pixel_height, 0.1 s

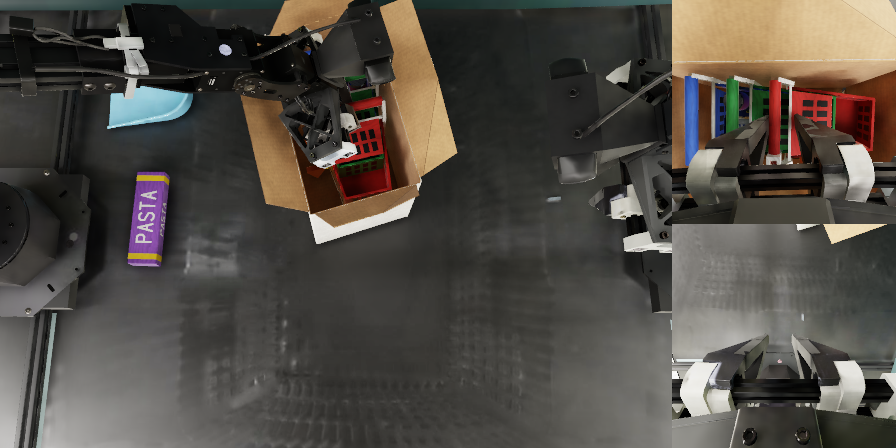R 229 524 167, -17 99 1, 1 -1 100, 25. L -3 667 305, 48 87 14, 27 0 -96, 23. Camera 802, -3 97 24, 100 3 0

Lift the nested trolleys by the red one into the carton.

R598183278500500500502 L353110138500499498501
